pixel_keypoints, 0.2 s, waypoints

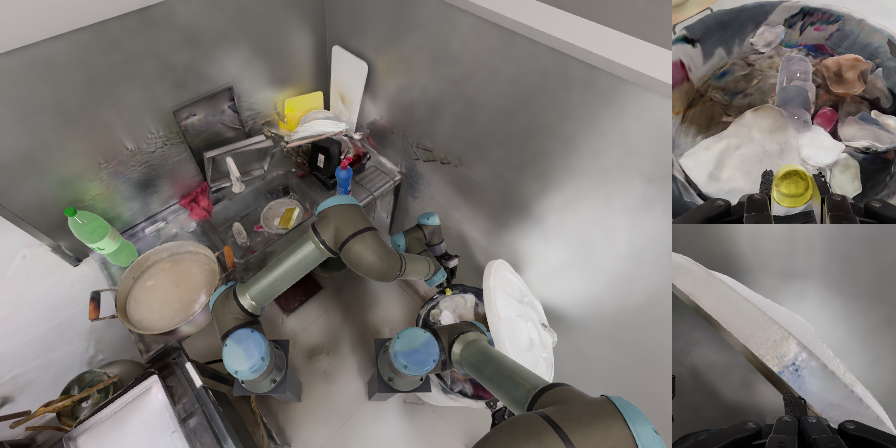R 521 482 930, 49 -71 51, 87 40 -27, 1. L 435 258 1257, 32 90 29, -86 41 -30, 29. Camera 1099, -1 -54 -84

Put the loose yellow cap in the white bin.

R668810500676744499679748501 L619570513625611514628607507
